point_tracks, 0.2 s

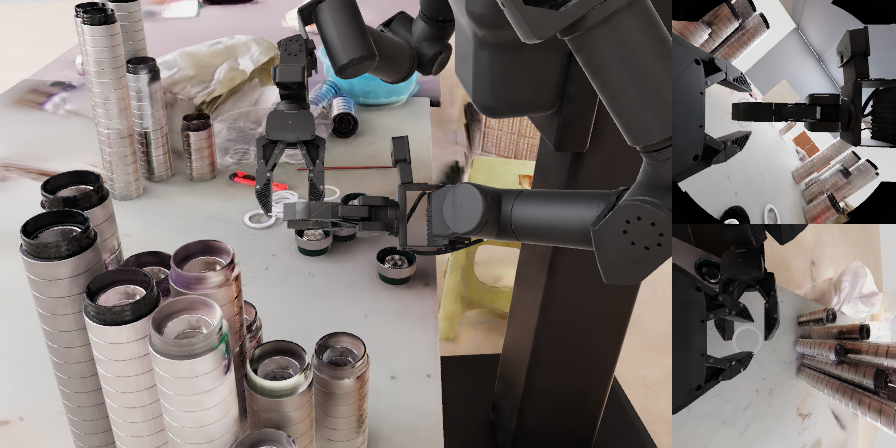R -76 -15 1040, -1 99 -15, -100 -1 0, 57. L -76 -12 1041, -100 -1 0, 0 14 99, 76. Camera 695, 1 -85 -53
0: (287.9, 137.6, 1.058)
1: (311.8, 214.3, 1.040)
2: (261.1, 213.8, 1.040)
10: (364.5, 216.8, 1.041)
11: (288.0, 220.5, 1.088)
12: (283.5, 210.8, 0.993)

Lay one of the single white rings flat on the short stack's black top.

0: (287.9, 137.6, 1.058)
1: (308.2, 214.3, 1.040)
2: (264.7, 213.9, 1.040)
10: (364.3, 216.8, 1.040)
11: (287.2, 219.3, 1.075)
12: (283.9, 212.2, 1.006)
